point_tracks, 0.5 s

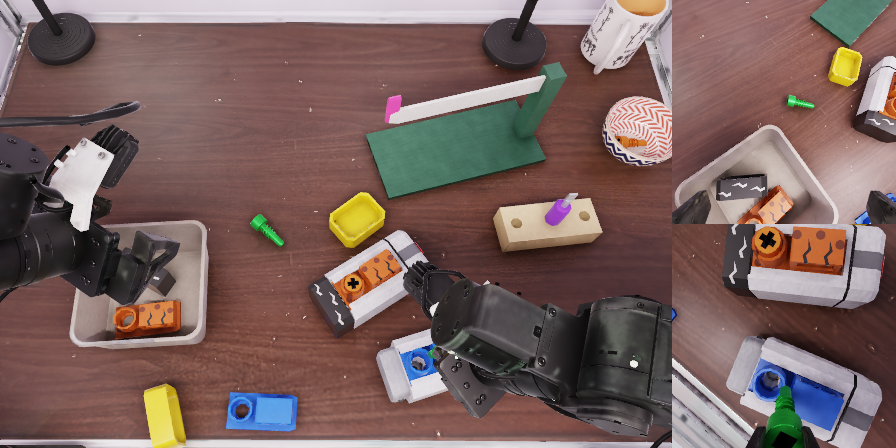R 124 138 585, -29 16 95, 75 -57 32, 21. L -211 4 560, 41 -14 90, 84 45 -31, 94. Camera 723, 0 -43 -90
0: (515.9, 359.1, 0.471)
1: (436.8, 362.2, 0.578)
2: (462.2, 337.9, 0.591)
10: (28.7, 248.9, 0.452)
11: (175.3, 253.3, 0.542)
12: (97.2, 204.2, 0.577)

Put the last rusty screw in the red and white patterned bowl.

0: (515.8, 361.3, 0.465)
1: (437.0, 359.4, 0.572)
2: (449.1, 347.0, 0.579)
10: (14.5, 257.9, 0.452)
11: (161.6, 263.4, 0.545)
12: (83.4, 212.3, 0.578)
